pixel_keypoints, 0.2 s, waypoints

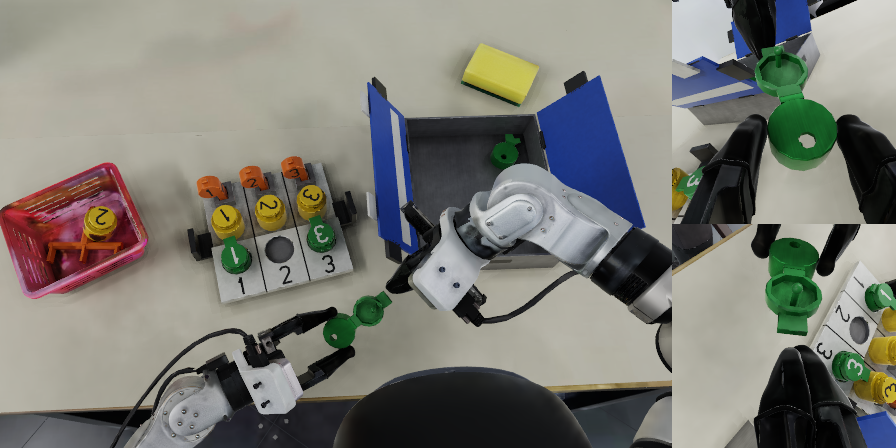R 67 67 594, -63 52 57, -69 -72 -11, 0. L -1 124 596, 88 -40 24, 40 91 9, 36. Camera 682, 0 -41 -91

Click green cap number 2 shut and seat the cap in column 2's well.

R629528497553618499541599500 L400742500502678497495654503
